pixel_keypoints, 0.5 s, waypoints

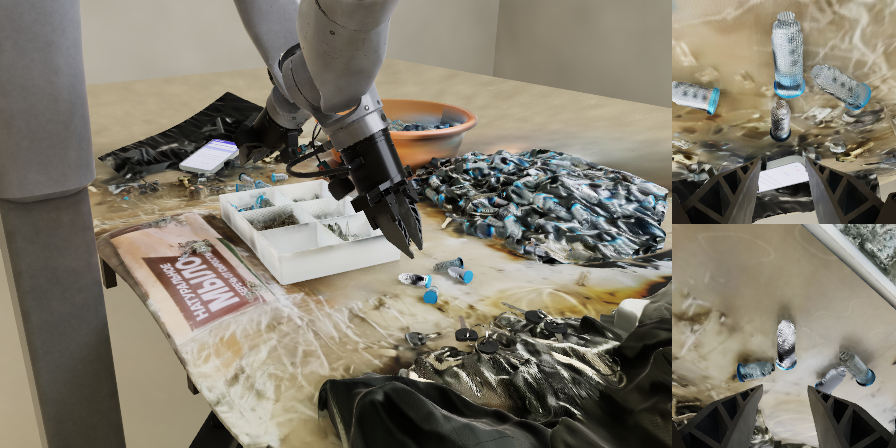R 100 28 844, 45 89 12, 45 -34 83, 28. L -166 -123 1231, -49 47 73, -72 25 -65, 28. Camera 396, 0 -93 -37

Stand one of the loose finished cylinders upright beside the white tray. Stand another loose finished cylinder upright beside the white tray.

R534460521566593519580569522 L441384516406439516424433513
